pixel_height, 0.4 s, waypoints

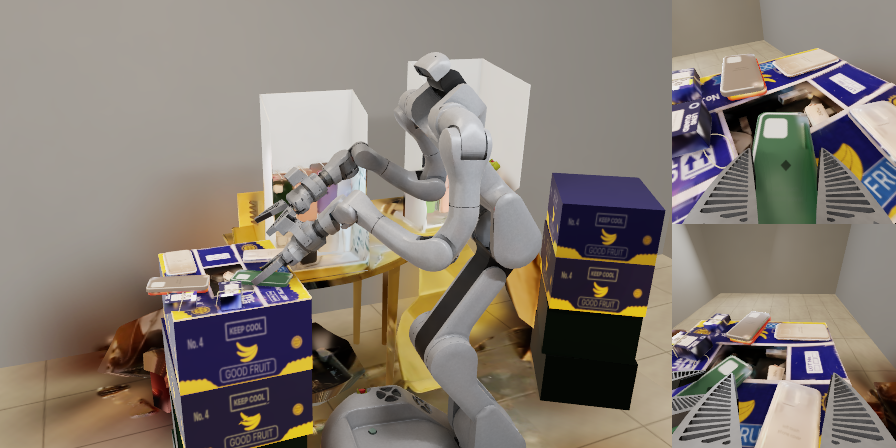R -234 698 1893, -78 53 -33, -39 1 92, 119. L -228 797 1731, -74 66 14, 18 0 98, 84. Base. Camera 815, 0 34 94, 100 0 0

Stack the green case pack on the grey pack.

R264226117 L261273022500500499490 B500500500
